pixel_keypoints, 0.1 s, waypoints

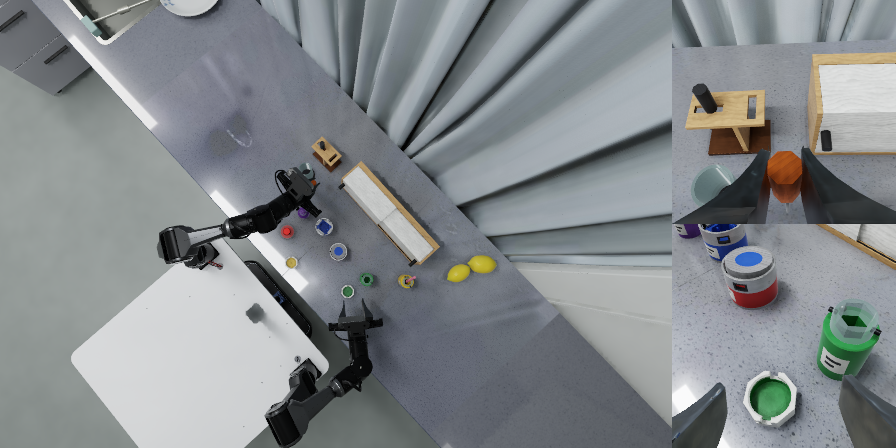R 57 261 1183, -7 -77 63, 100 -9 0, 56. L -68 -123 1111, 57 -49 66, 69 72 -6, 15. Camera 1299, 0 -10 -100

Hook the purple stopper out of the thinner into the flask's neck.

R521673501507621501527618501 L455458500484436499480429498
